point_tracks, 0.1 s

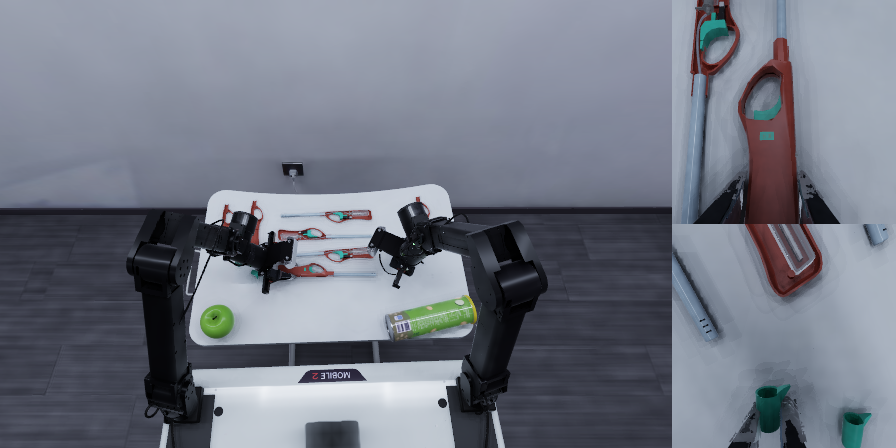R 160 110 1044, -22 39 90, 43 -79 44, 13. L -118 124 1061, 73 36 59, -2 87 -50, 29. Camera 996, -1 -50 -87
0: (414.7, 250.8, 0.937)
1: (394.5, 270.8, 1.037)
2: (399.1, 260.4, 1.052)
10: (254.0, 256.6, 0.990)
11: (291.3, 279.0, 1.048)
12: (292.7, 262.0, 1.073)

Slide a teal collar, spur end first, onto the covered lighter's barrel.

0: (409.6, 252.9, 0.932)
1: (390.5, 272.6, 1.033)
2: (392.1, 265.7, 1.042)
10: (253.9, 256.9, 0.991)
11: (291.1, 277.0, 1.053)
12: (292.2, 264.8, 1.071)
